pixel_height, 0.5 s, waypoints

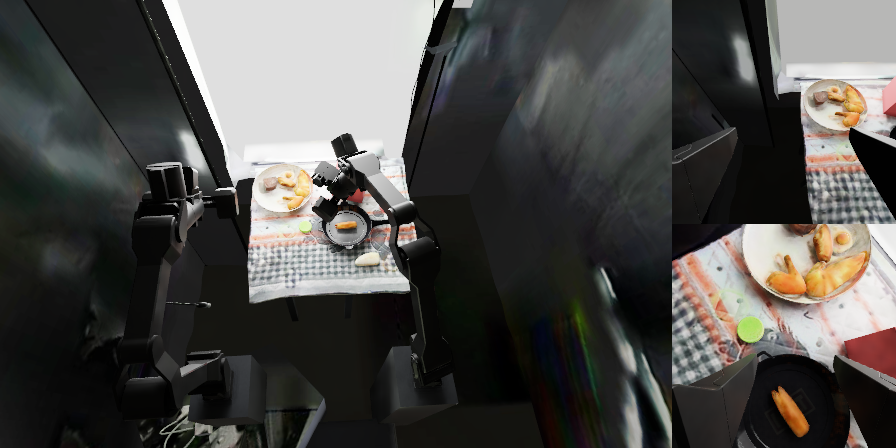R -21 867 622, -42 88 23, 48 0 88, 59. L -303 686 499, -5 63 77, 100 1 6, 86. Camera 984, 0 85 53, 100 0 0

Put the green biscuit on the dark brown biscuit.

R311220055500465501501 L202197297500500500500
